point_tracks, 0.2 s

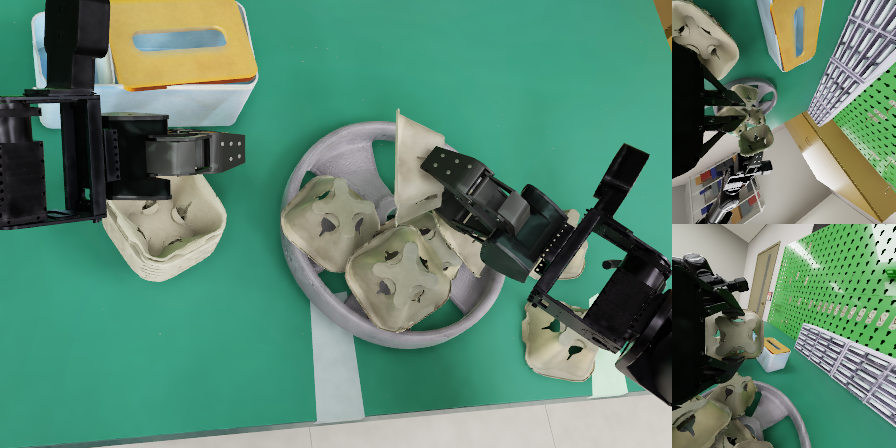R 94 -49 834, -79 -55 26, 9 32 94, 65. L -102 -70 781, 67 -13 73, 75 12 -65, 15. Camera 887, 33 -41 -85
0: (535.2, 241.9, 0.803)
1: (432.6, 156.8, 0.794)
2: (430.8, 189.6, 0.874)
10: (114.1, 157.3, 0.693)
11: (238.2, 149.6, 0.770)
12: (213.4, 147.2, 0.793)

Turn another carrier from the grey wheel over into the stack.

0: (481.5, 228.9, 0.784)
1: (386.6, 135.4, 0.766)
2: (371.0, 167.5, 0.826)
10: (121.5, 165.6, 0.694)
11: (249.0, 132.4, 0.756)
12: (229.0, 140.2, 0.782)
